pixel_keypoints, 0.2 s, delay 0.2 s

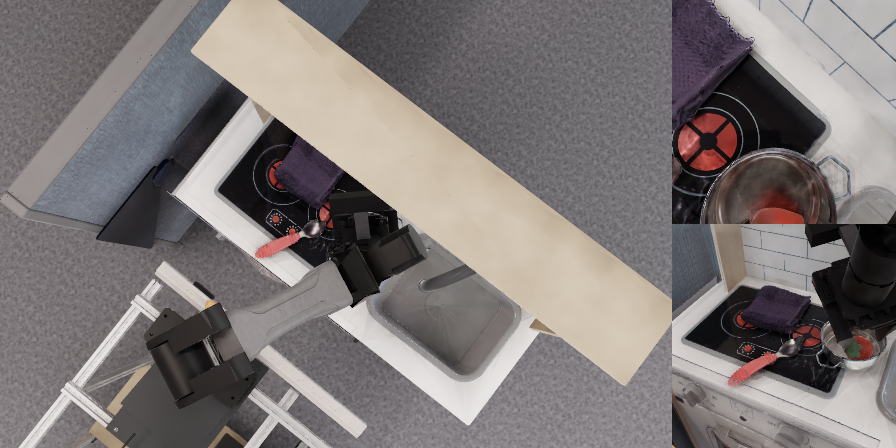R 64 43 1218, 10 -39 92, 99 -8 -14, 53. Camera 1251, -1 -8 -100

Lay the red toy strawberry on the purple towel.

R530592506512546505553541506
